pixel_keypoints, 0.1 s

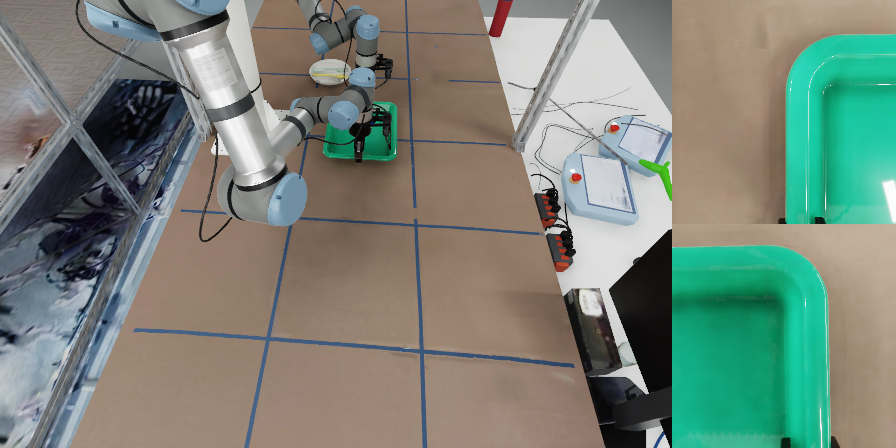R 81 -237 1335, 2 59 80, -10 80 -59, 26. L 113 -486 1512, 3 58 81, -10 81 -58, 22. Camera 982, -2 -59 -81

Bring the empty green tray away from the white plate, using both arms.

R523362501522399495522405507 L528280501527323505527318497
